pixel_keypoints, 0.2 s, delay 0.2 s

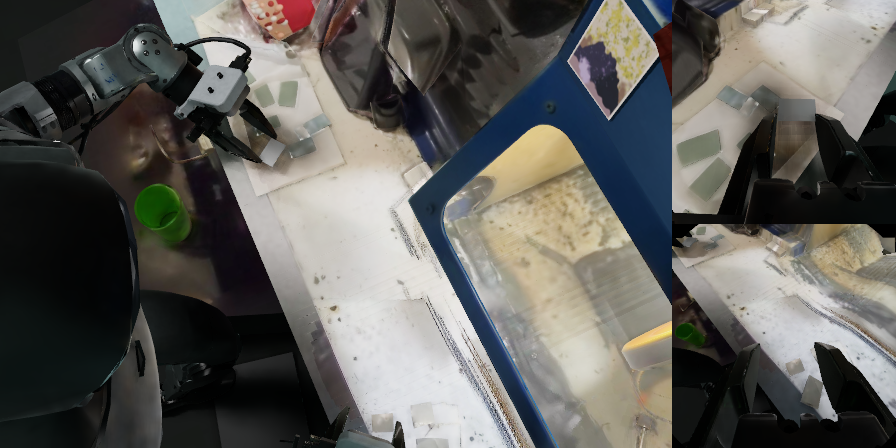R 35 200 634, 25 -58 78, 96 28 -10, 46. L -93 -97 793, 72 56 40, -49 83 -27, 32. Camera 753, -1 -31 -95

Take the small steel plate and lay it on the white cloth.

R503909501499784501567817501 L348299522414412523434370521
